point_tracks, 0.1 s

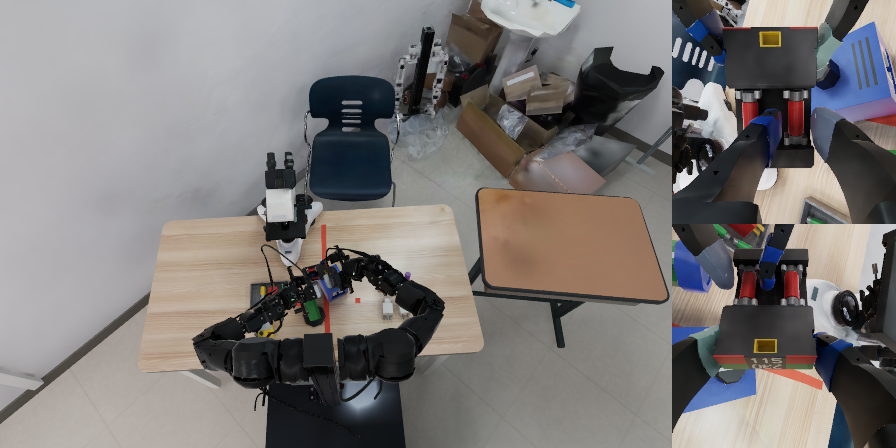R -38 157 1305, -75 12 65, -31 -93 -18, 54. L -73 185 1306, 58 -33 74, 31 93 18, 19. Camera 1380, -2 -50 -86
0: (352.7, 269.0, 1.227)
1: (328.3, 280.7, 1.312)
2: (321.3, 260.7, 1.298)
10: (290.5, 296.0, 1.217)
11: (316.2, 284.4, 1.310)
12: (312.5, 273.7, 1.303)

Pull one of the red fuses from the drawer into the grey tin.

0: (352.7, 269.4, 1.228)
1: (326.5, 275.6, 1.309)
2: (323.3, 266.8, 1.303)
10: (290.7, 296.1, 1.218)
11: (315.3, 281.8, 1.309)
12: (313.3, 276.4, 1.305)
